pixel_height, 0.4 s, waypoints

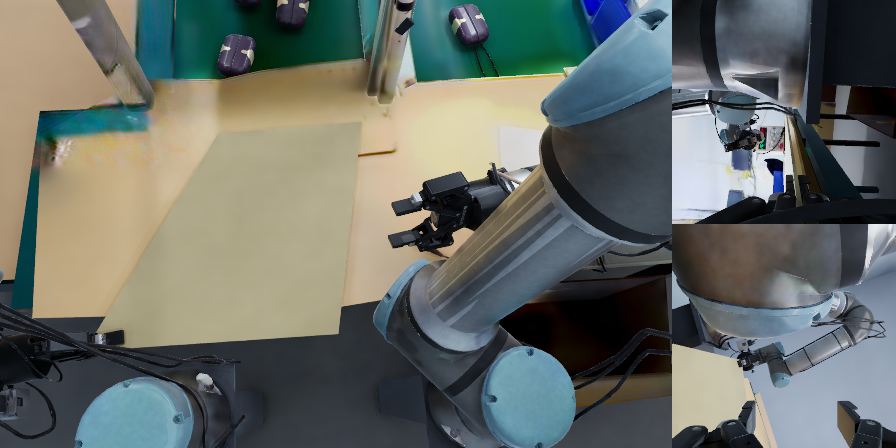R 115 659 234, -96 -3 -27, -6 -94 34, 70. L -316 804 87, 98 1 21, 0 100 -3, 4. Camera 822, 4 94 34, 100 -4 0

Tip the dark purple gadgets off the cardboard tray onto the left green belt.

R396225163500500500501 L117341005503500500540
